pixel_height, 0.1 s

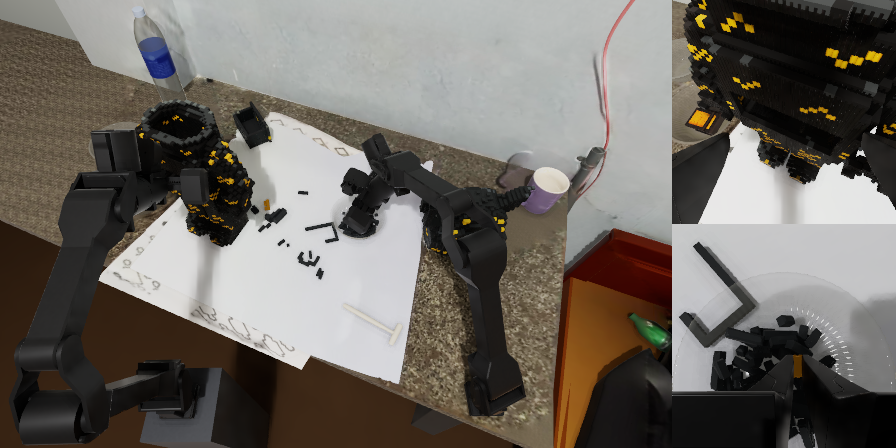R 63 805 585, -37 91 19, 45 0 89, 4. L -321 571 485, -2 64 77, 100 1 1, 86. Camera 861, 1 83 56, 100 -1 0

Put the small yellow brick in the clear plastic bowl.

R358210056500500500513 L170180290500500500500
